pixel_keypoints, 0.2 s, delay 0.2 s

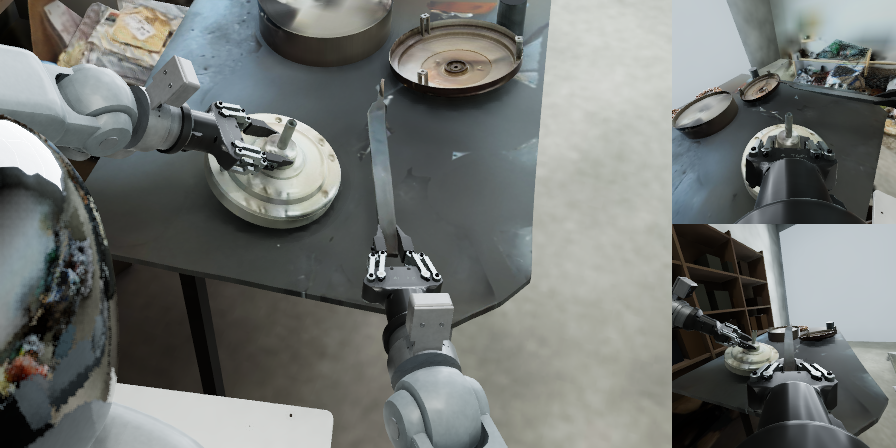R 64 10 1216, -11 -62 78, 99 1 15, 22. L -75 -102 1324, 68 9 72, 37 81 -45, 46. Camera 1033, -1 -65 -76

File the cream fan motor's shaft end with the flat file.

R589571484537477476552473477 L376366500447396508443378492
